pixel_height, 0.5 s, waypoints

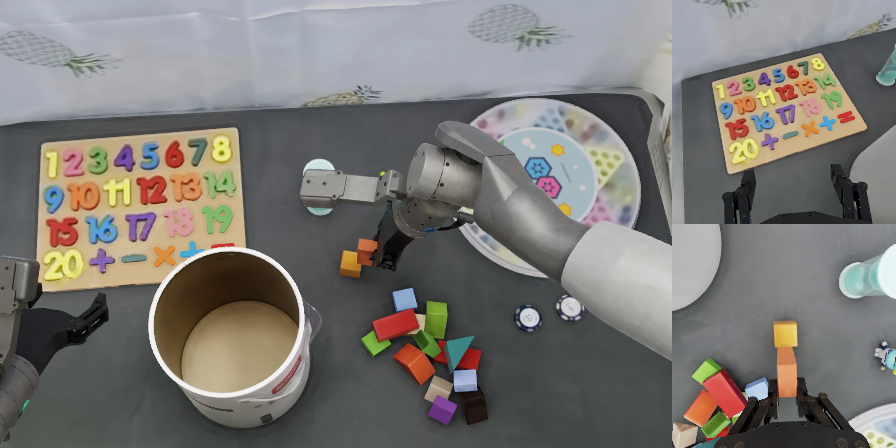R 56 1049 395, -25 97 5, 17 -1 99, 16. L -319 953 298, 13 61 78, 99 0 -17, 72. Camera 1149, 0 92 38, 100 0 0

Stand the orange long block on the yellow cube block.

R374249098500500500485
